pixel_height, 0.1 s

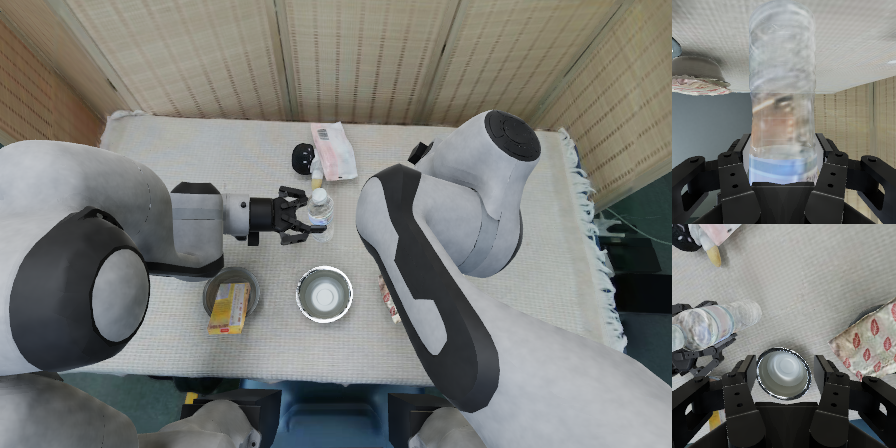R 98 611 251, -27 96 8, 86 28 -43, 50. L -35 733 323, 96 26 10, -10 0 100, 52. Camera 875, 1 92 38, 100 -1 0

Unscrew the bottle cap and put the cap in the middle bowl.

R372217272497502494501 L321217130500500500461
